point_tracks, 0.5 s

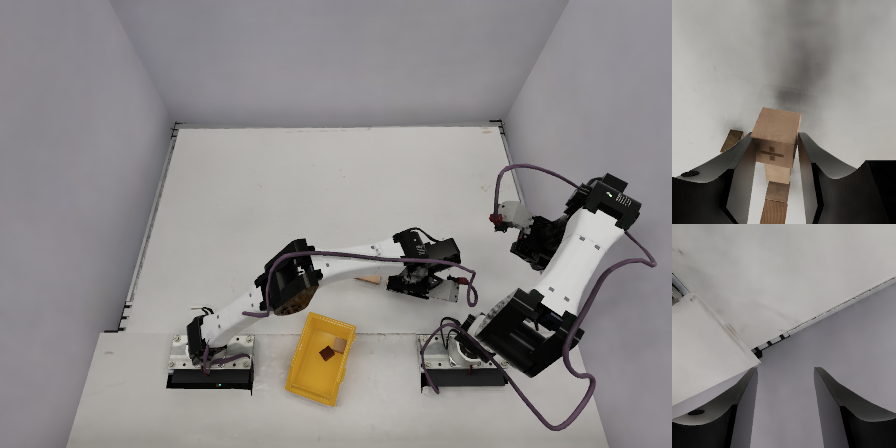R 444 73 805, -10 28 95, 43 -85 30, 44. L 156 144 961, 15 35 92, -26 92 -31, 33. Camera 964, -1 -48 -88
0: (580.3, 244.9, 0.690)
1: (535.8, 270.7, 0.795)
2: (543.7, 244.8, 0.814)
10: (396.1, 268.4, 0.850)
11: (393.8, 289.4, 0.953)
12: (398.0, 269.8, 0.969)

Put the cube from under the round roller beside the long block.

0: (580.4, 245.7, 0.696)
1: (534.3, 272.4, 0.798)
2: (541.1, 246.8, 0.820)
10: (396.8, 266.6, 0.850)
11: (396.0, 285.1, 0.955)
12: (398.9, 271.3, 0.966)
